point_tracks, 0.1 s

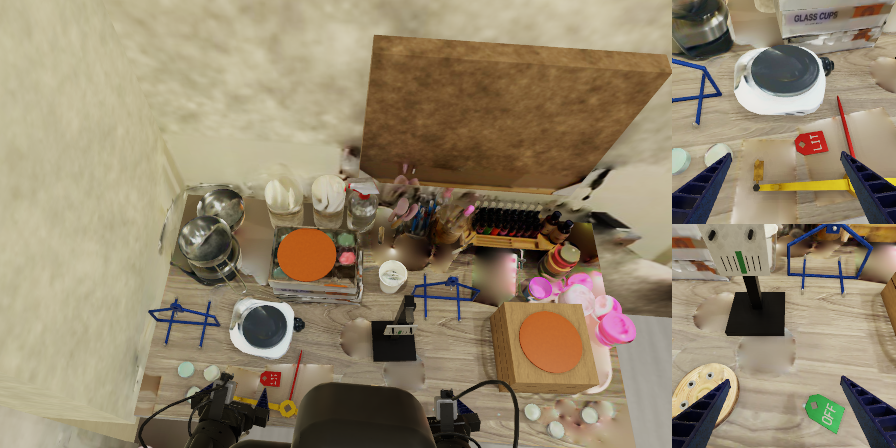R 217 400 1145, -8 -42 90, 100 -5 6, 103. L -215 371 1151, 18 -40 90, 97 20 -10, 103. Camera 1301, 2 -48 -88
0: (445.7, 442.8, 1.036)
1: (404.4, 401.9, 1.141)
2: (457.9, 398.1, 1.149)
10: (222.2, 426.0, 1.043)
11: (268.0, 392.4, 1.145)
12: (216.5, 379.7, 1.157)

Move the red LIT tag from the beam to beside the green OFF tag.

10: (221.3, 424.2, 1.044)
11: (268.1, 392.4, 1.145)
12: (217.1, 379.2, 1.161)
